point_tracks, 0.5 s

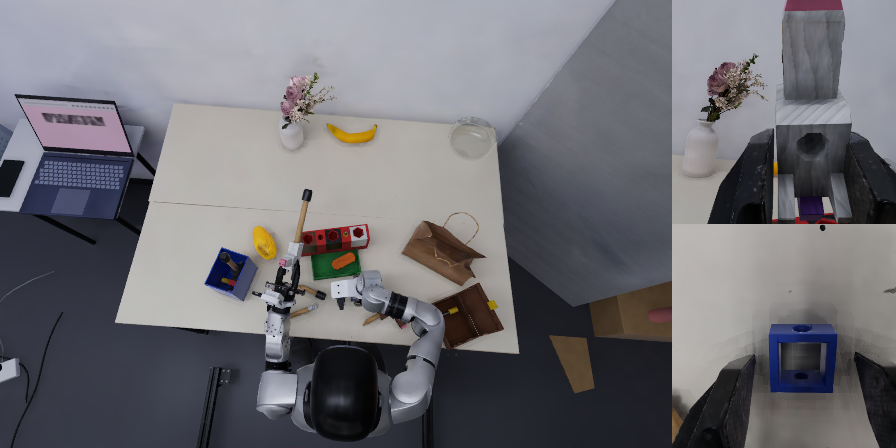R 61 216 1099, -16 37 91, -8 -93 36, 48. L -115 98 930, 22 -97 -8, 93 23 -29, 26. Camera 1124, 1 -35 -93
0: (365.6, 286.6, 0.990)
1: (357.4, 306.5, 1.087)
2: (355.2, 283.9, 1.112)
10: (281.6, 306.9, 0.939)
11: (299.4, 264.7, 0.923)
12: (283.4, 259.9, 0.936)

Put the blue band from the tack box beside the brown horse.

0: (368.9, 285.0, 0.969)
1: (360.2, 305.5, 1.066)
2: (357.7, 282.3, 1.092)
10: (281.6, 306.9, 0.939)
11: (294.8, 263.3, 0.927)
12: (287.8, 261.2, 0.933)
